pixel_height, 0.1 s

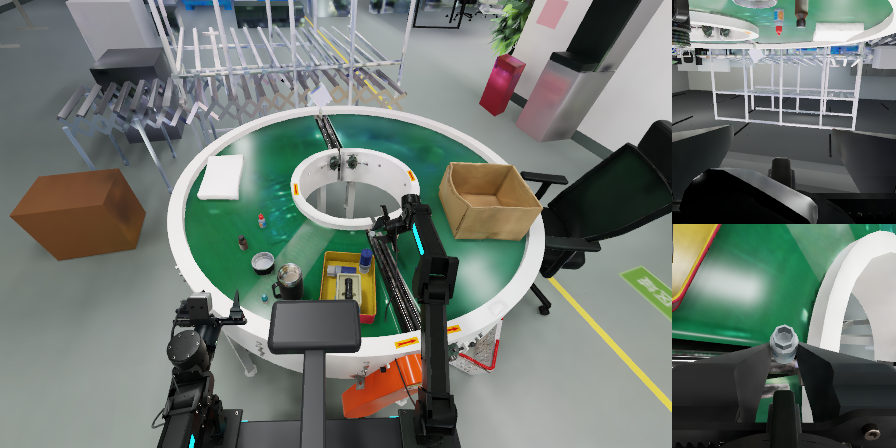R 168 791 721, -56 75 35, -27 -57 77, 21. L -280 671 387, -2 6 100, -100 1 -2, 82. Camera 870, 2 72 70, 100 -3 0

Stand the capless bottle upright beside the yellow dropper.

R388235078471538522486 L219295199500500500501
